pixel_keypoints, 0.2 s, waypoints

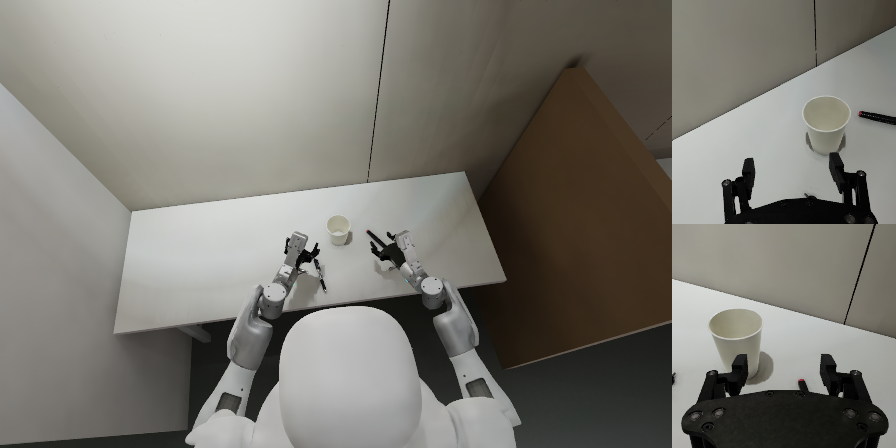R 154 57 1182, -47 -56 68, 86 -48 20, 59. L -101 61 1133, 26 -57 78, 94 34 -6, 70. Camera 1247, 0 -48 -88

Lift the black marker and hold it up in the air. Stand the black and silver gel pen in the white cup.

R569552510540533520555518519 L459561491484541505458528506
